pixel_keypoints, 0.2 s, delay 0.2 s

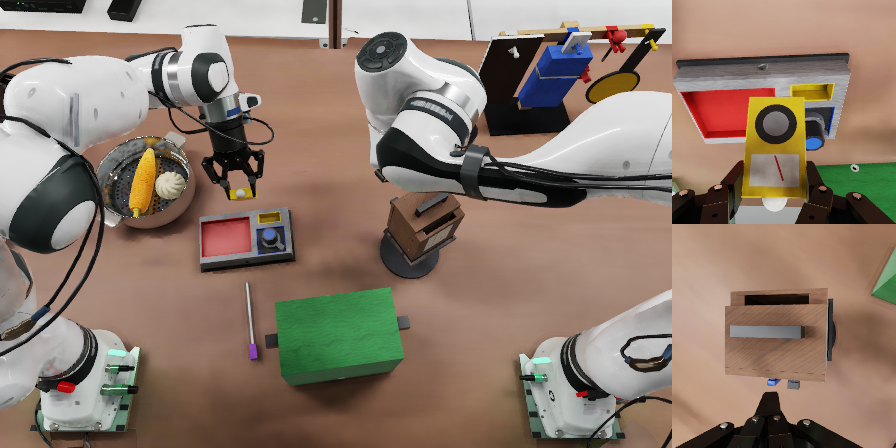R 146 -96 926, 26 36 90, -79 61 -2, 0. L -216 -72 1064, 11 85 52, 99 -13 1, 51. Camera 1105, 1 -42 -91

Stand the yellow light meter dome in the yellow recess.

R565382500575424500569432500 L413384523430458503417462505
